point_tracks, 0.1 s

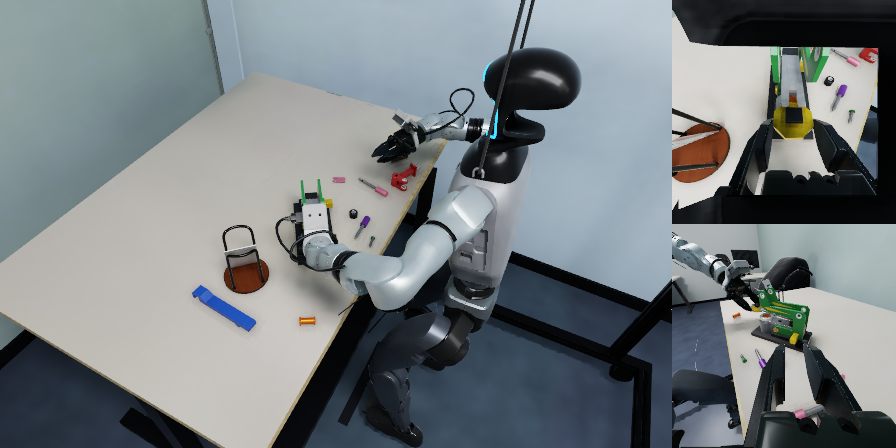R 105 -166 1121, -83 50 -24, -53 -62 58, 20. L -44 29 1003, -9 -20 98, 99 -8 7, 46. Camera 843, 1 -69 -73
0: (416.6, 135.1, 1.150)
1: (383.0, 161.3, 1.110)
2: (373.6, 152.8, 1.133)
10: (318.7, 250.8, 0.886)
11: (330.9, 235.9, 1.006)
12: (301.2, 238.4, 1.001)

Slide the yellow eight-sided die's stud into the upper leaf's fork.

0: (416.6, 135.2, 1.150)
1: (382.9, 161.3, 1.109)
2: (373.5, 152.8, 1.132)
10: (318.5, 248.5, 0.890)
11: (320.4, 234.8, 1.008)
12: (311.1, 235.5, 1.007)
